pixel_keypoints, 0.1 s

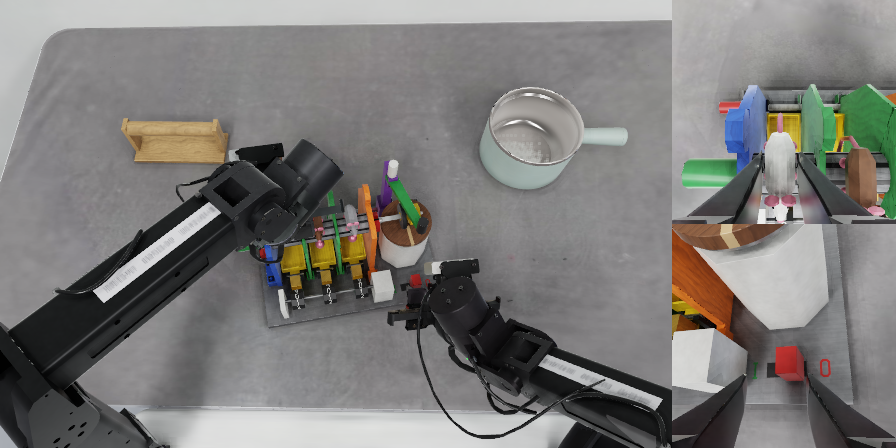R 131 104 836, -30 -27 92, 95 -5 29, 33. L -79 -5 761, -6 -1 100, 98 -17 6, 17. Camera 866, -3 -41 -91

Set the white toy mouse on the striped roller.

R623651500569602501598598499 L442506499453502499440506500
